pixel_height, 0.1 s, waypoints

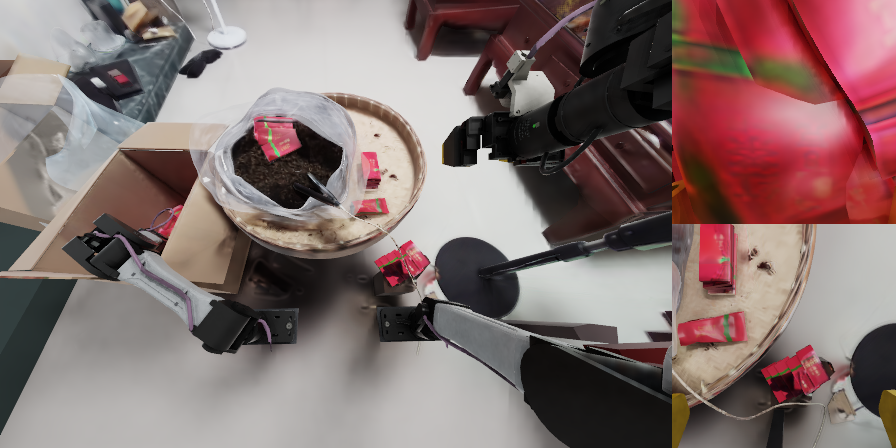R 256 262 251, -3 89 45, 100 1 4, 94. L -611 835 211, -15 98 9, 50 0 86, 84. Camera 990, 1 91 41, 100 -1 0

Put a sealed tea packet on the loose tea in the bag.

R479156728 L191257156501501501501
